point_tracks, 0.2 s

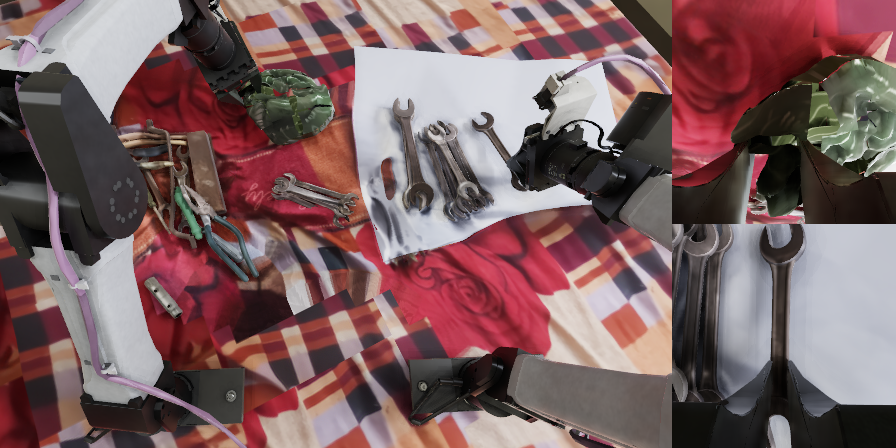R 310 -110 572, -22 -49 84, 94 -34 5, 11. L -156 -231 592, 9 -1 100, 88 -46 -9, 31. Camera 584, 2 -27 -96
0: (572.3, 188.4, 0.471)
1: (507.2, 163.4, 0.571)
2: (523.4, 157.5, 0.573)
10: (219.4, 63.2, 0.473)
11: (261.4, 88.2, 0.590)
12: (237.1, 102.1, 0.595)

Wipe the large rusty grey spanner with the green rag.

0: (564.4, 198.0, 0.487)
1: (504.5, 174.8, 0.590)
2: (514.7, 171.4, 0.592)
10: (222.5, 66.6, 0.480)
11: (257.1, 96.1, 0.599)
12: (247.5, 101.4, 0.600)
